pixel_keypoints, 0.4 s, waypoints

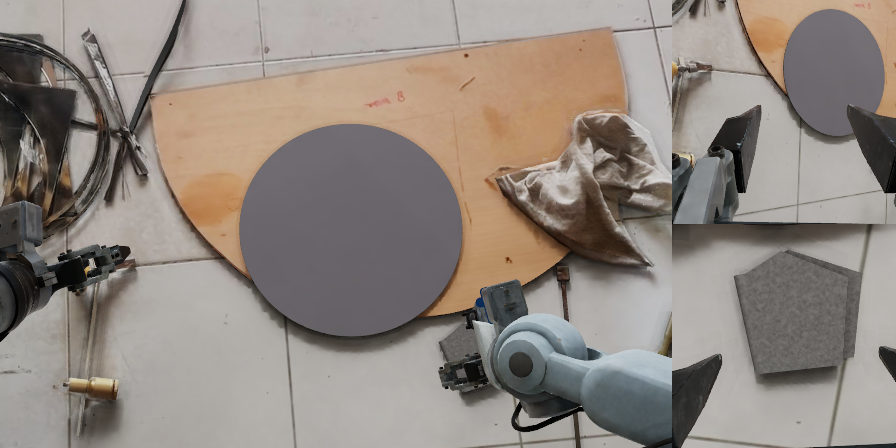R 202 193 1294, -4 18 98, 97 -24 8, 101. L -254 37 1042, 34 -18 93, 89 -25 -37, 55. Camera 1331, 0 -31 -95

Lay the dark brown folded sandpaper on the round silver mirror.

R668715525606739522690697524 L201588500297538500242562500
